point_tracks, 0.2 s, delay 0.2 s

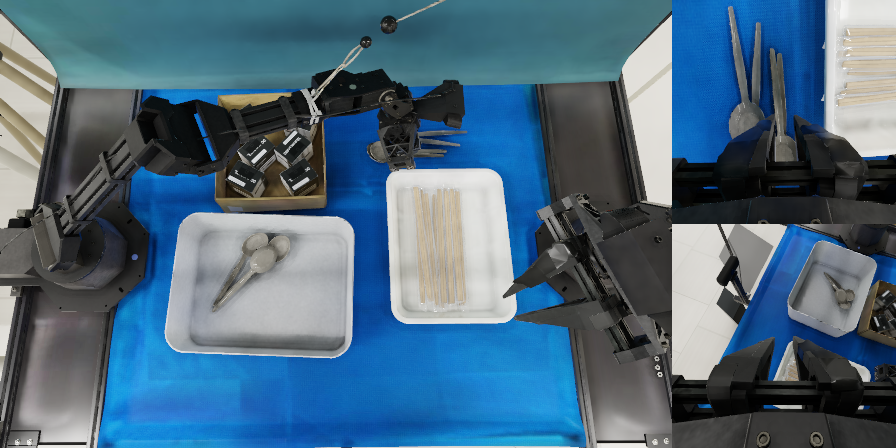R 194 82 451, -67 44 60, -37 -89 25, 20. L 144 -151 858, 37 30 88, -2 95 -31, 19. Camera 832, -1 -26 -96
0: (649.7, 256.7, 0.379)
1: (531.8, 320.8, 0.446)
2: (513.5, 284.9, 0.456)
10: (393.5, 116.4, 0.753)
11: (408.9, 156.8, 0.852)
12: (408.3, 139.0, 0.865)

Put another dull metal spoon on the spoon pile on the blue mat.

0: (649.7, 256.7, 0.378)
1: (531.9, 321.0, 0.446)
2: (513.5, 284.7, 0.456)
10: (379.2, 96.7, 0.662)
11: (397.9, 144.8, 0.761)
12: (397.3, 125.0, 0.774)
